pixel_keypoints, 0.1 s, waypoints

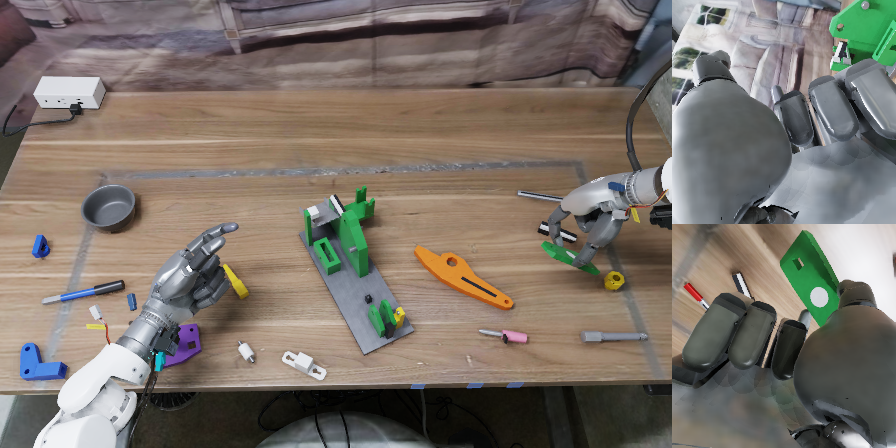R 394 48 885, 4 81 58, 17 57 -80, 36, tips -44 -139 236, -43 -189 237, -14 -141 137, 7 -140 130, 21 -146 122. L -165 25 800, 87 -45 -23, 11 -28 95, 55, tips -66 139 221, -66 206 221, -25 149 131, -6 151 126, 10 156 118. Camera 877, 0 -57 -82

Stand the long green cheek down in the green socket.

R737448496716536476722547509t500500500i500500500 L339568493409511491396531496
